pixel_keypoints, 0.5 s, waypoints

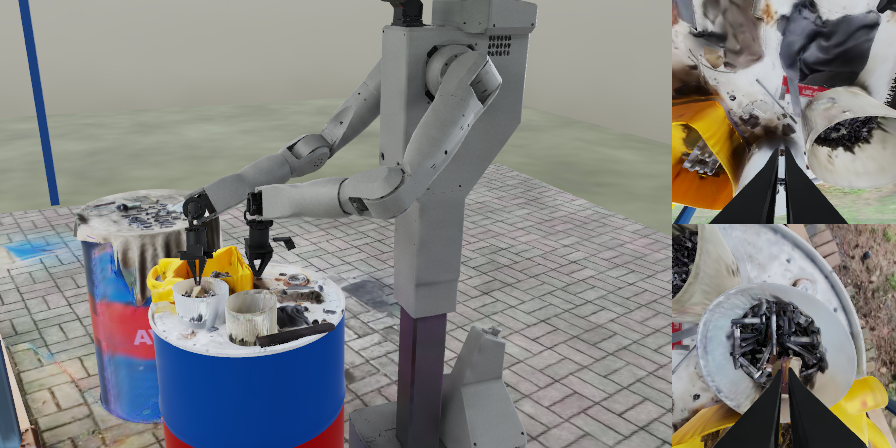R -399 165 1857, 5 100 -4, -99 5 -15, 7. L -227 141 1855, -8 94 33, 31 33 -89, 6. Base. Camera 900, 0 -94 -34

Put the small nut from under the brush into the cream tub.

R364540502369602500362602501 L420531470419592472418589468 B500500500
